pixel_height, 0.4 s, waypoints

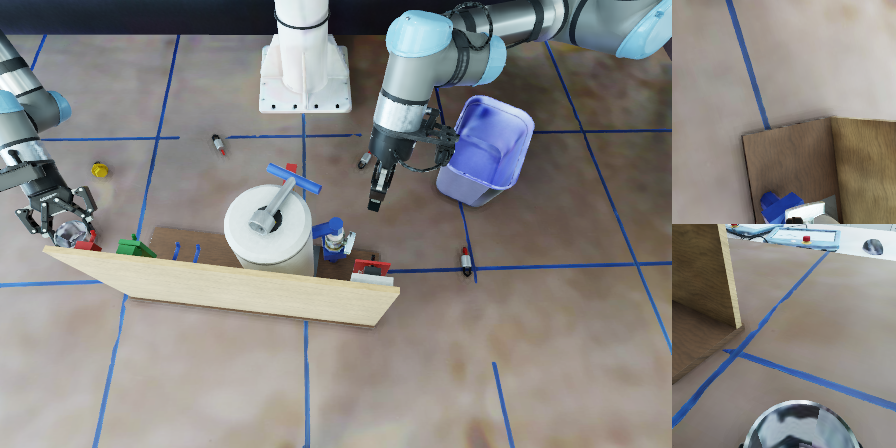R -559 782 319, 36 61 -70, -89 0 -45, 68. L 97 616 328, -12 91 -41, -26 -42 -87, 0. Camera 817, 3 91 42, 100 -4 0

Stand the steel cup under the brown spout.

R097221073500496500460 L375205201500500500500
